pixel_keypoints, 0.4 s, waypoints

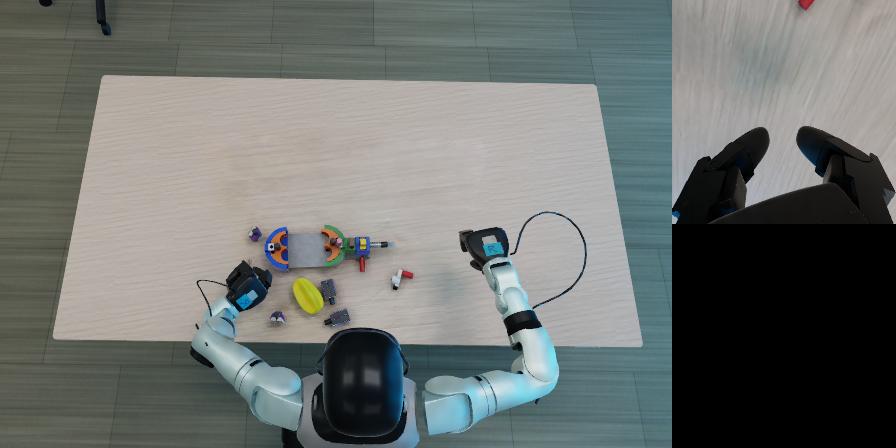R 316 74 1084, -3 29 96, -42 -87 25, 23, tips -11 66 126, -10 97 124, -47 42 56. L -228 123 1178, -24 -48 84, 96 -26 13, 31, tips 12 59 127, 12 98 130, 46 40 54. Camera 1200, 1 -30 -95

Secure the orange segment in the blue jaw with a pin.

R650528500638561499627533501t500500500i500500500m500500500 L416612522424566521401575520t500501500i500499500
